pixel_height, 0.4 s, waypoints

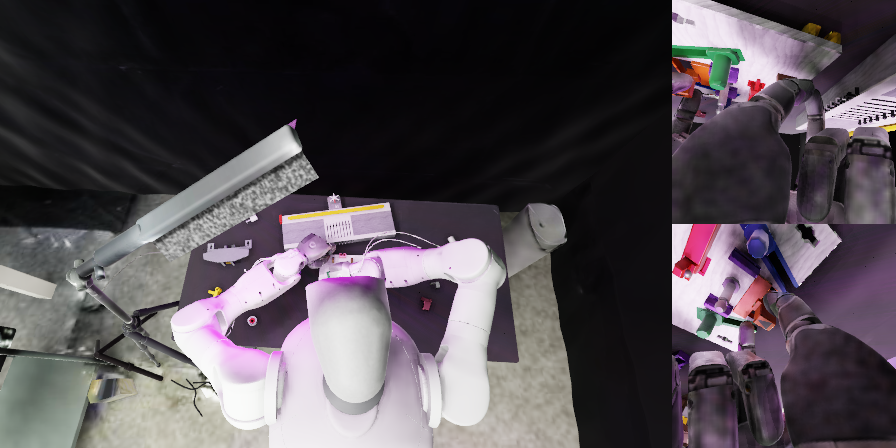R 12 1262 331, 0 97 25, 100 1 -6, 26, tips -44 -78 198, -43 -112 198, -26 -79 97, -5 -80 91, 14 -85 82. L -28 1268 435, 35 93 13, 39 -27 88, 0, tips -35 98 185, -37 105 187, -22 83 95, -3 85 90, 15 90 78. Camera 1301, -1 91 40, 100 1 0

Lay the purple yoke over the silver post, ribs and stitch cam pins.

R342282044500500500502t500499500i500501500 L331255037500500500500t500500500i500500500m500500500
